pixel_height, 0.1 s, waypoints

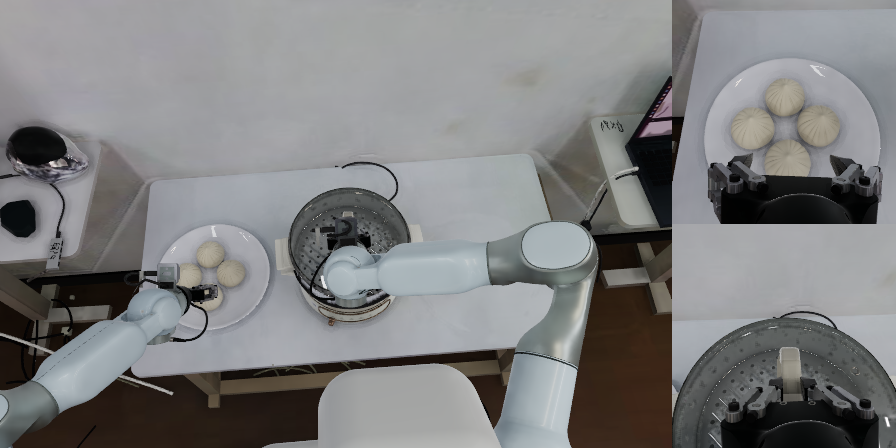R 5 1113 580, 0 72 69, 100 -2 3, 20. L -375 1255 493, 0 87 50, 100 0 1, 90. Camera 1390, -2 88 47, 100 2 0

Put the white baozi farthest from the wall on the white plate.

R349231265500500500480 L197288136500500500500
